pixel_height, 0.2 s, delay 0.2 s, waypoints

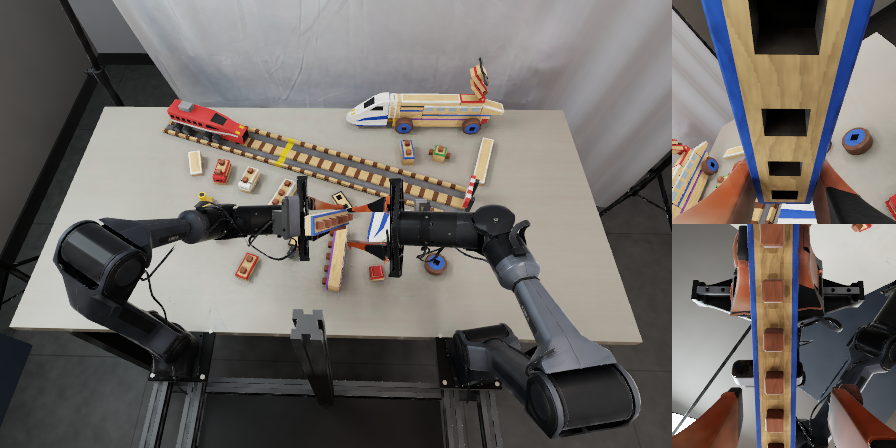R 24 616 353, -94 28 20, -1 57 -82, 51. L -7 691 417, 98 16 13, 1 58 -81, 31. Camera 903, -1 86 50, 100 2 0

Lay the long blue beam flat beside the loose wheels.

R356227287500500500501 L340222210500504500486
